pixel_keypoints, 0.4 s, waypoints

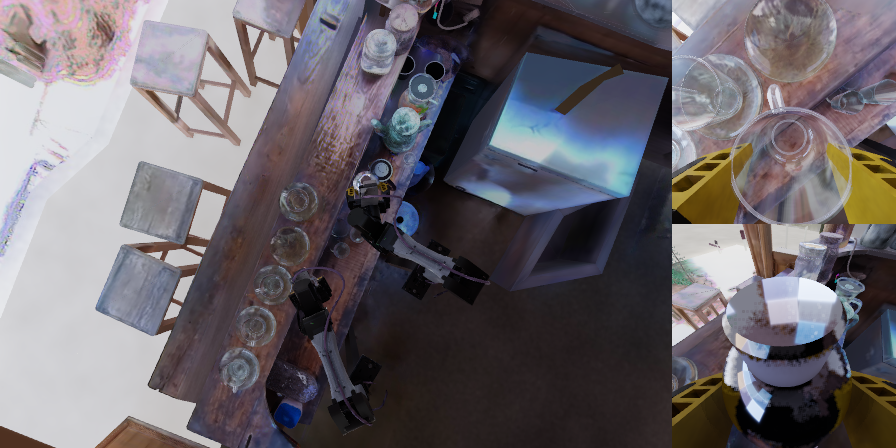R 101 -119 1315, -7 -83 55, 99 -13 -8, 83. L -93 213 1351, -18 -28 94, 88 -47 3, 75. Camera 1590, 0 -6 -100

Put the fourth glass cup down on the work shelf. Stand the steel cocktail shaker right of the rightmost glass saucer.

R523461484493431477518411484 L487644510492607508470625509
